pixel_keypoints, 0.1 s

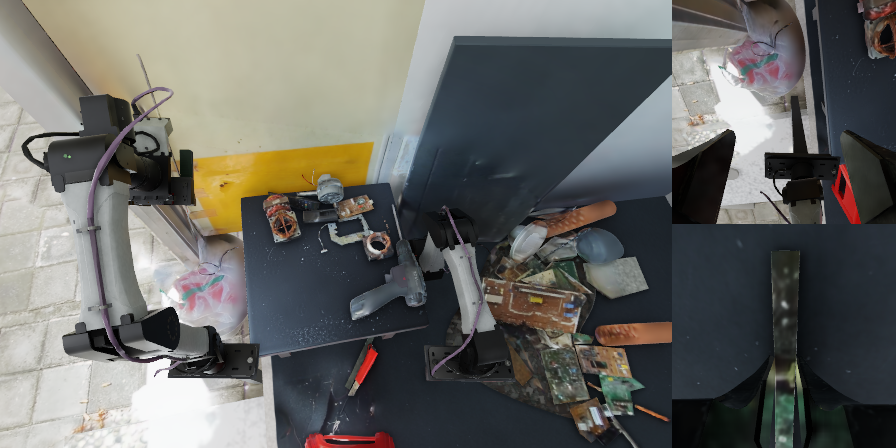R 254 176 1299, -1 0 100, 86 51 1, 17. L -333 -49 695, -3 -1 100, 100 0 3, 87. Camera 1255, 2 -46 -89

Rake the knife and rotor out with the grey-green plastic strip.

R575577500565567500570571500 L303456500
